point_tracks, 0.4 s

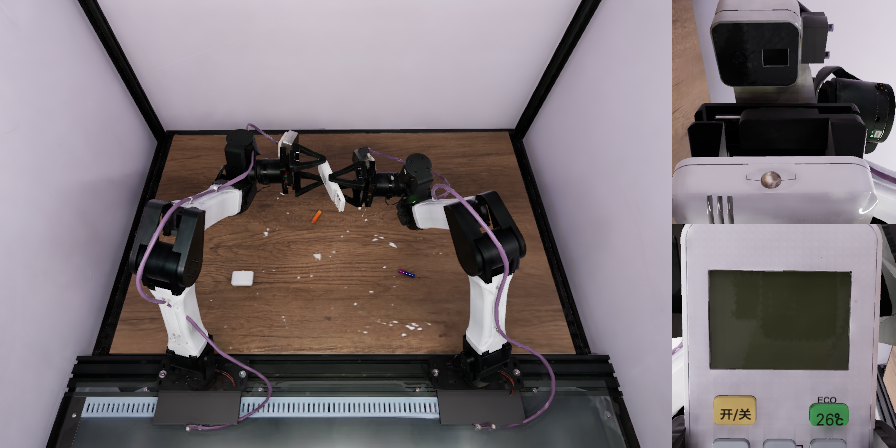R -4 -90 900, -100 1 -8, -7 44 89, 54. L -37 -123 910, 100 -2 7, 6 -44 -90, 80. Camera 946, -1 -52 -85
0: (386.4, 184.7, 0.909)
1: (335.5, 175.7, 0.867)
2: (333.5, 193.0, 0.933)
10: (267.5, 171.5, 0.901)
11: (320.5, 158.1, 0.865)
12: (319.7, 182.4, 0.954)

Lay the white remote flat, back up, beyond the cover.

0: (386.4, 184.7, 0.909)
1: (334.9, 180.8, 0.885)
2: (334.0, 188.4, 0.914)
10: (267.8, 171.4, 0.903)
11: (320.8, 156.6, 0.869)
12: (319.5, 181.2, 0.959)
